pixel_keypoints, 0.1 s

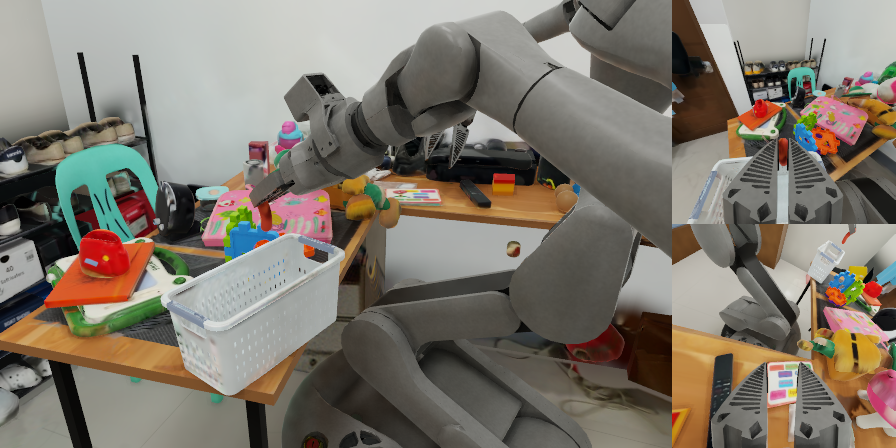R 272 -170 1318, -33 93 -13, -94 -33 -1, 55. L -110 -41 757, -62 30 73, 68 -27 68, 16. Camera 489, -1 -92 -40

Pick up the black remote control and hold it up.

R630331515635401530606392525 L452425433409483421397489432
